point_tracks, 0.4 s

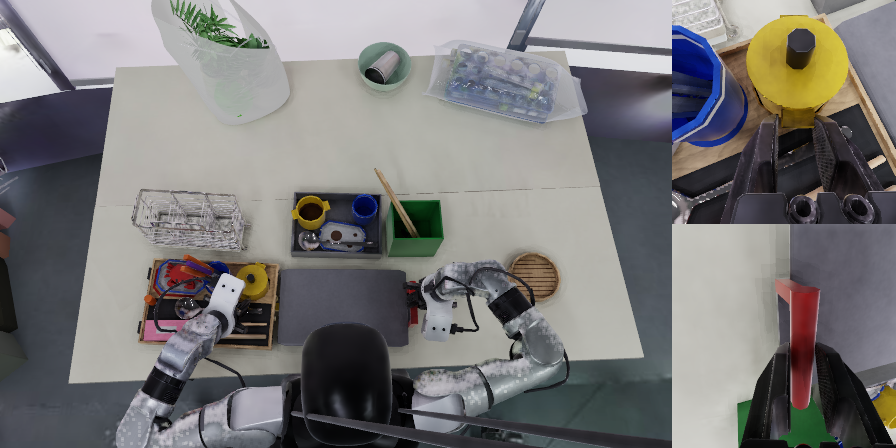R 157 159 1043, -34 34 88, -94 -14 -31, 15. L -192 154 1056, 26 -24 93, 91 39 -15, 22. Camera 1103, 0 -37 -93
0: (444.7, 288.5, 0.938)
1: (421.2, 303.0, 1.049)
2: (405.8, 301.4, 1.038)
10: (214.7, 324.1, 0.944)
11: (251.7, 303.3, 1.053)
12: (233.7, 295.0, 1.059)

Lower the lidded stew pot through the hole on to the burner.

0: (444.6, 288.5, 0.938)
1: (417.8, 302.7, 1.046)
2: (409.0, 301.8, 1.040)
10: (216.7, 324.3, 0.951)
11: (248.5, 300.8, 1.061)
12: (240.0, 296.8, 1.064)
